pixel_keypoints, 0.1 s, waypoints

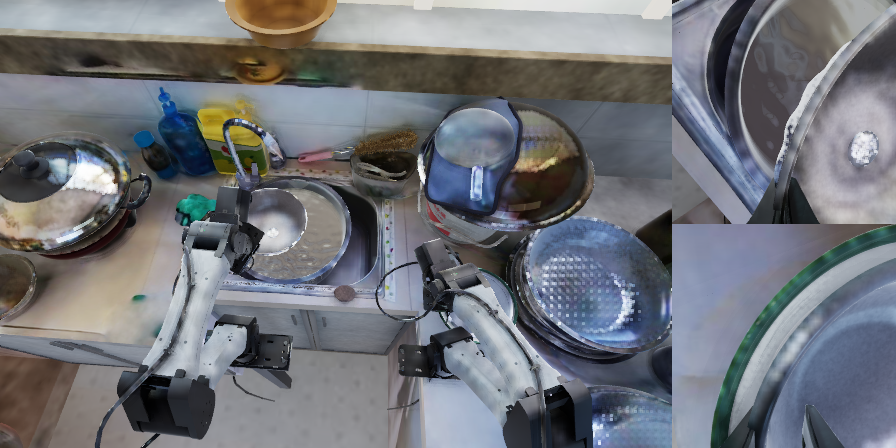R 269 179 867, 31 27 91, 95 -6 -31, 21. L -206 55 831, -5 12 99, 52 -85 13, 3. Camera 916, 0 -49 -87

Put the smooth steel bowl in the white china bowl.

R605590476596600480618600478 L400531500413531499409540500
